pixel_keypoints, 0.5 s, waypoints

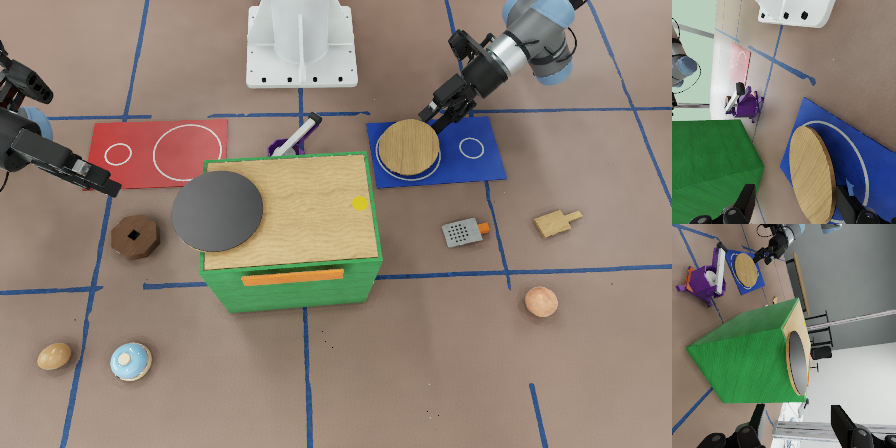R -316 -55 607, 89 41 20, 27 -13 -95, 70. L 191 -206 910, -71 63 31, 45 6 89, 87. Camera 810, 4 -41 -91

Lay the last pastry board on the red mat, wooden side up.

R206427559300471513273422516 L644294528604363523593345532
